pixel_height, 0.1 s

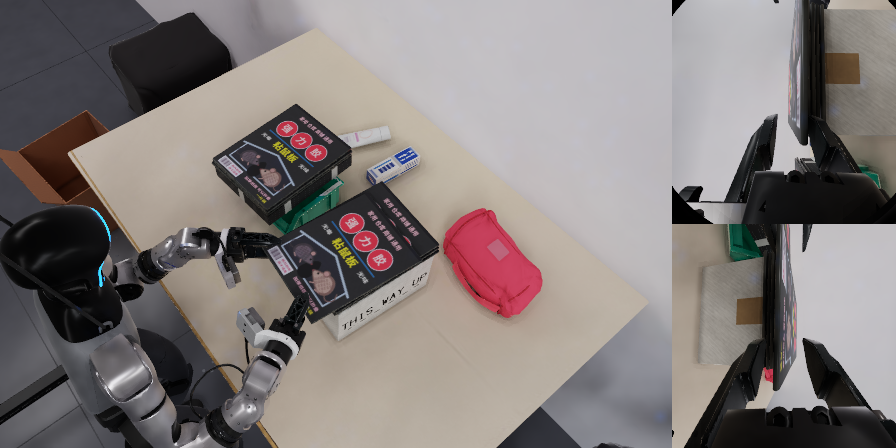R -57 974 465, 35 20 92, 19 -97 13, 39. L -113 974 588, 100 1 -3, -1 100 0, 33. Camera 1151, 0 84 55, 100 0 0

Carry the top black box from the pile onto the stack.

R307308175506499491494 L274248175500501500499
